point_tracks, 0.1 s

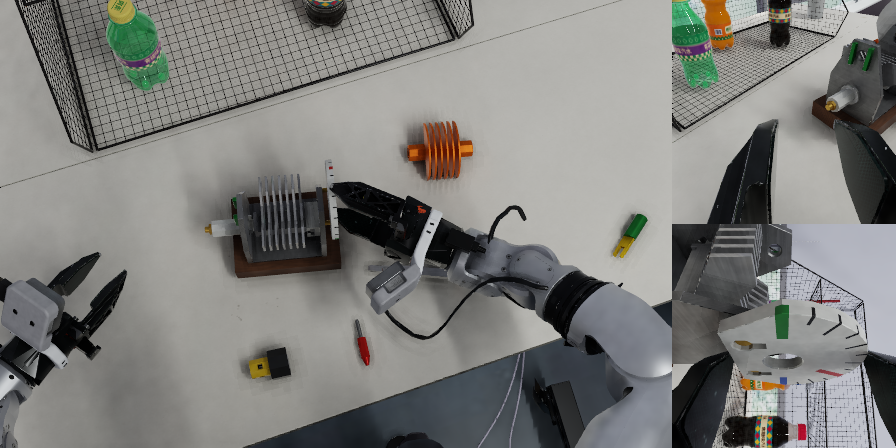R 5 -22 839, -91 -38 14, -1 -31 -95, 71. L -238 48 817, 54 -72 45, 84 52 -16, 31. Camera 917, 0 -31 -95
0: (446.4, 246.5, 0.823)
1: (341.1, 216.6, 0.882)
2: (340.6, 187.6, 0.796)
10: (22.5, 363.0, 0.764)
11: (124.8, 283.8, 0.813)
12: (86.0, 257.5, 0.821)

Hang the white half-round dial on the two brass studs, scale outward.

0: (443.9, 246.1, 0.822)
1: (338.3, 210.7, 0.862)
2: (337.7, 194.9, 0.815)
10: (22.6, 363.0, 0.764)
11: (124.7, 283.6, 0.813)
12: (86.0, 257.5, 0.821)
